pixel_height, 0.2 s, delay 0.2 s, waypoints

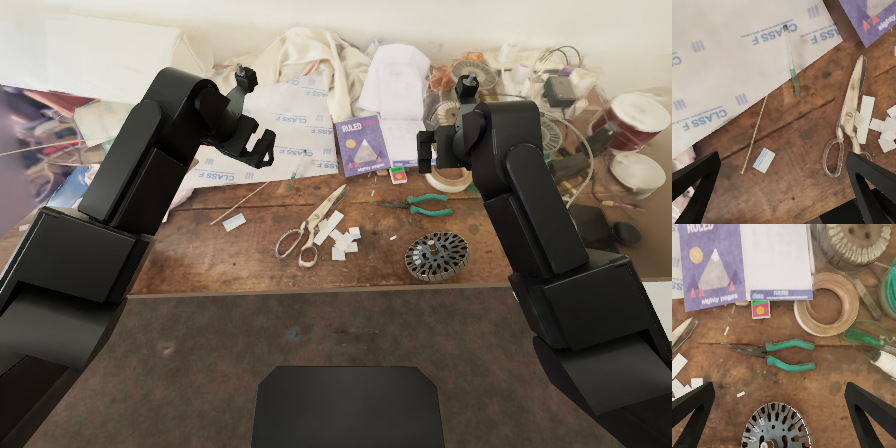R 201 417 371, -3 89 46, 100 0 6, 99. L -171 417 395, 15 94 32, 90 0 -44, 99. Base. Camera 600, -1 87 50, 100 1 0

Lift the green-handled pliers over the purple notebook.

R447160183500501500500 L246151184500500500500 B510501500
